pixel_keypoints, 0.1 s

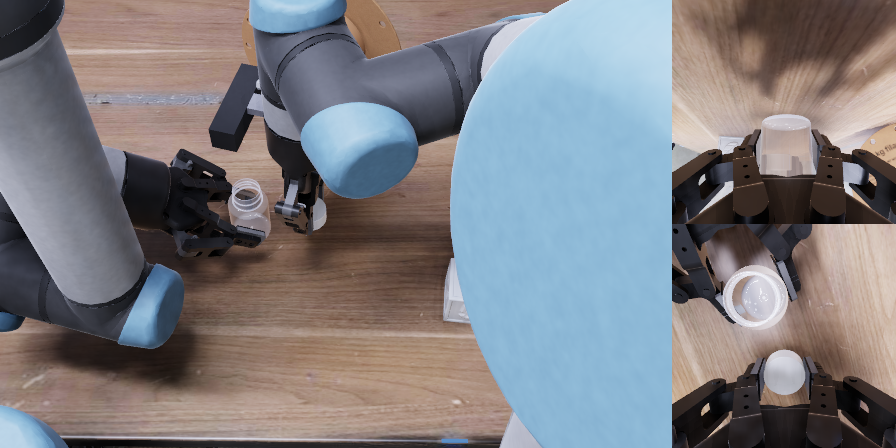R -31 -19 796, 0 56 83, 27 -80 54, 34. L -102 -7 811, 81 21 55, -17 -82 56, 41. Camera 722, 0 -56 -83

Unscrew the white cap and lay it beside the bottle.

R473391522474503531478481508 L313461507412485492413508519
